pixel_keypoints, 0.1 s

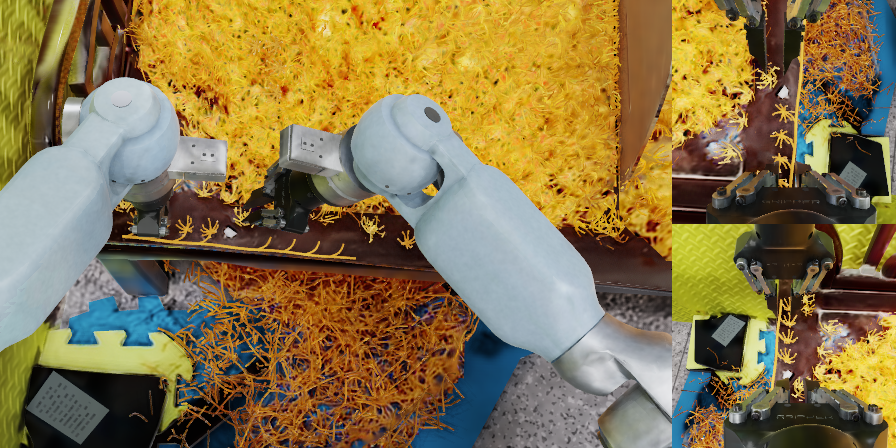R -105 -12 1291, -57 22 79, 4 -96 29, 16. L -209 1 1301, -5 30 95, -3 95 -30, 18. Camera 1286, 0 -29 -96

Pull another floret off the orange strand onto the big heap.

R464465502409518502411481501 L317441499316516498320461499
